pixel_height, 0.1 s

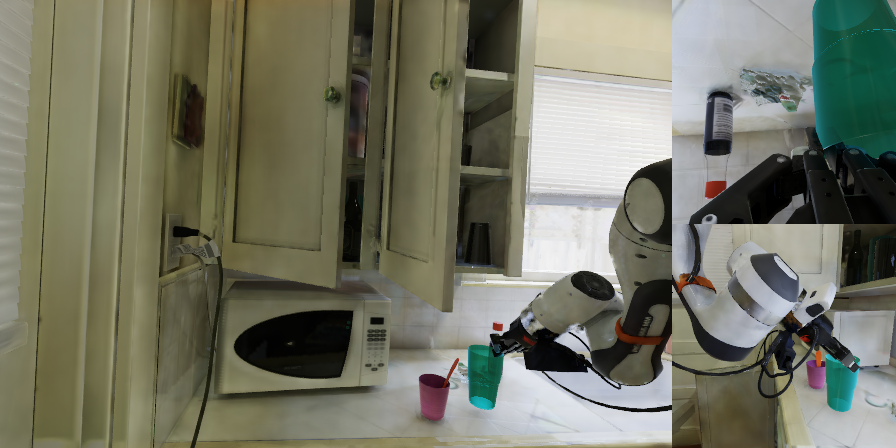R 454 324 865, -13 68 72, -99 -5 -13, 7. Camera 476, 0 0 100, 100 -5 0

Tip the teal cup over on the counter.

R501348167501502499493
